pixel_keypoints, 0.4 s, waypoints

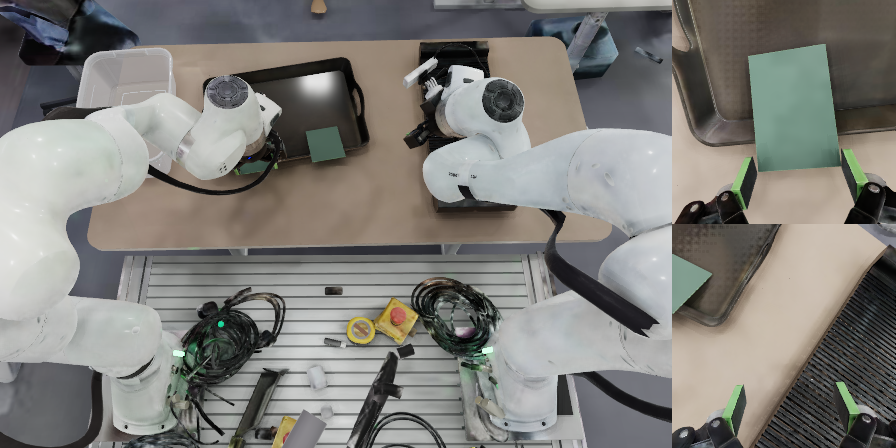R 200 -222 1098, -18 -10 98, 77 -63 8, 84. L -185 -132 1143, -2 25 97, 98 -18 6, 84. Camera 1038, -2 -40 -92

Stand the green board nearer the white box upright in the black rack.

L414390512444414511400425511
